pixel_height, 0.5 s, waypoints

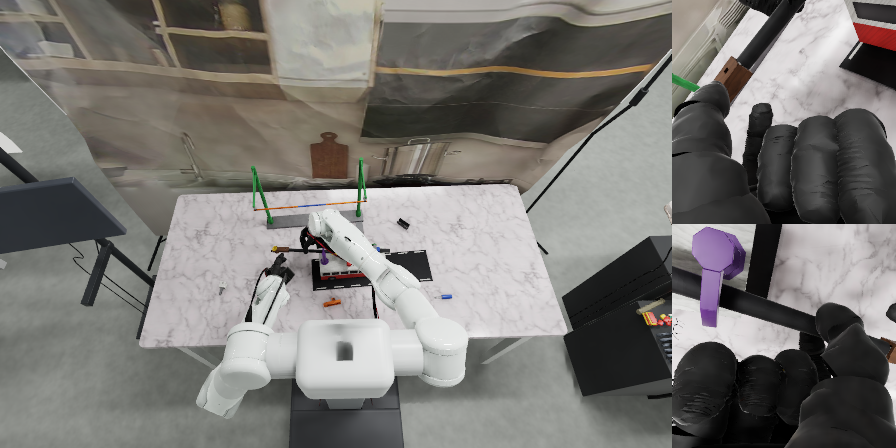R -155 1245 651, -55 64 -54, -9 -69 -72, 10, tips 9 -152 192, -3 -157 182, -12 -132 120, 20 -127 119, 24 -145 107. L -233 1249 620, 5 -4 100, 0 100 4, 25, tips -13 140 208, -6 167 193, -15 134 118, 3 130 110, 11 131 104. Camera 1382, -2 85 52, 100 2 0

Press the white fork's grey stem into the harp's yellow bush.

R303250137500500500490t500500500i500500500r500500500 L283257133500500500503t501501500i500500500r500500500
